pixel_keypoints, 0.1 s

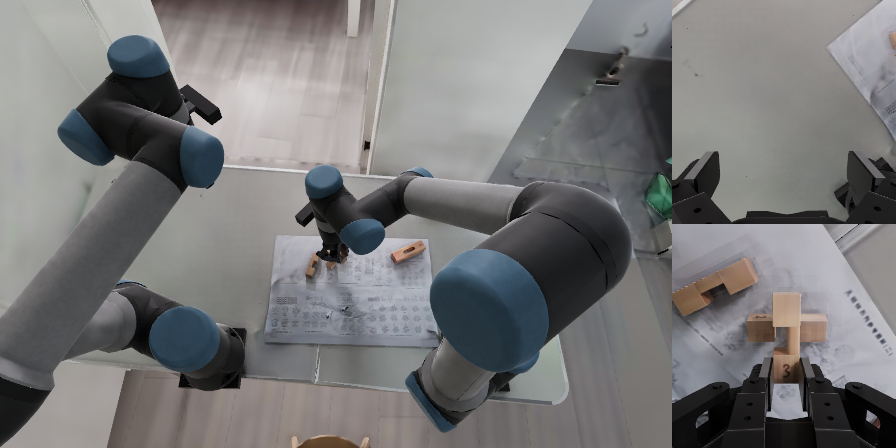R 13 78 1029, 13 57 81, 65 -67 36, 18. L -297 -110 840, -1 48 88, 75 59 -31, 85. Camera 1008, 0 -47 -88

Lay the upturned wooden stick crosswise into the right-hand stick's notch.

R499507504502549507507542501 L341365500377444499343401501
